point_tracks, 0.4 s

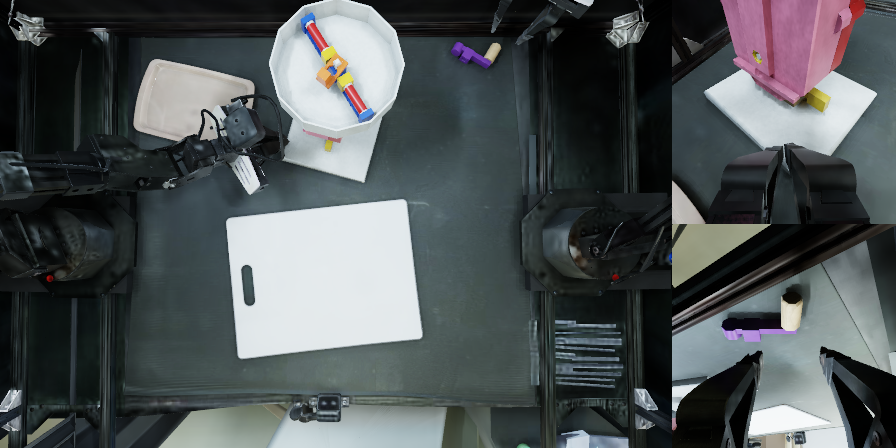R 317 -353 644, -19 32 93, 87 49 1, 44. L -101 -157 657, 72 -35 60, 46 89 -3, 0. Camera 701, 1 -3 -100
0: (559.5, -33.6, 0.533)
1: (493.3, 23.3, 0.644)
2: (523.3, 40.6, 0.645)
10: (223.7, 155.2, 0.585)
11: (284.4, 145.0, 0.657)
12: (279.6, 135.6, 0.657)

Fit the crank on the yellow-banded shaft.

0: (560.0, -33.6, 0.541)
1: (494.6, 22.9, 0.652)
2: (523.3, 40.5, 0.652)
10: (223.7, 156.9, 0.586)
11: (284.5, 146.7, 0.657)
12: (279.7, 137.2, 0.658)
